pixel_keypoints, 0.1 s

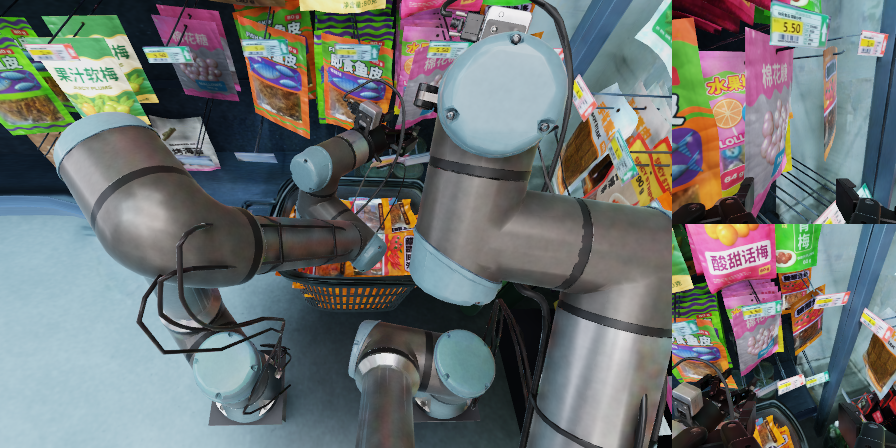R 189 -160 521, 28 -25 93, 93 31 -19, 70. L 157 -234 854, 68 -45 58, 71 59 -37, 70. Camera 1172, 0 -55 -84

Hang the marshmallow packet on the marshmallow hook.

R639326501600321501667345500 L544374517591362514558333515
